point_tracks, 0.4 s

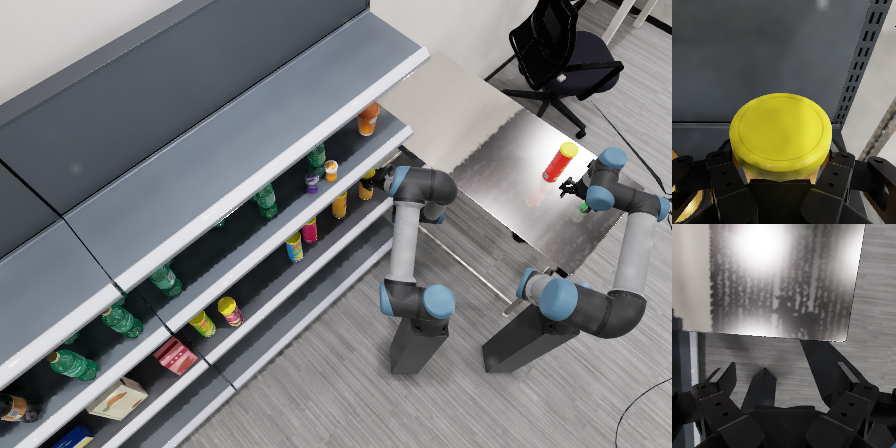R 858 -75 1729, 2 45 89, 75 58 -31, 85. L 146 -228 2253, -60 -33 73, 72 -62 31, 64. Camera 2080, 0 -46 -89
0: (589.2, 186.0, 1.621)
1: (561.0, 195.0, 1.745)
2: (587.3, 211.7, 1.712)
10: (384.3, 182.2, 2.166)
11: (373.4, 170.2, 2.266)
12: (360.9, 180.7, 2.240)

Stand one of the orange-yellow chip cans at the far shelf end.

10: (384.8, 182.5, 2.164)
11: (375.3, 169.3, 2.268)
12: (359.7, 182.4, 2.235)
